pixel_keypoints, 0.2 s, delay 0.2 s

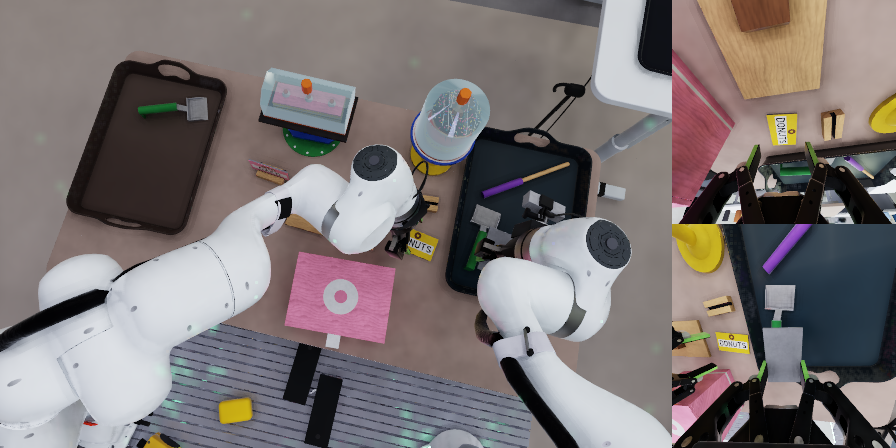R 329 77 965, -14 16 98, 93 36 7, 55. L 165 25 1010, 32 34 88, 39 -90 21, 73. Camera 1048, 0 -22 -98

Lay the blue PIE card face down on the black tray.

R697551530665559530680568522 L564488499582491499568544500
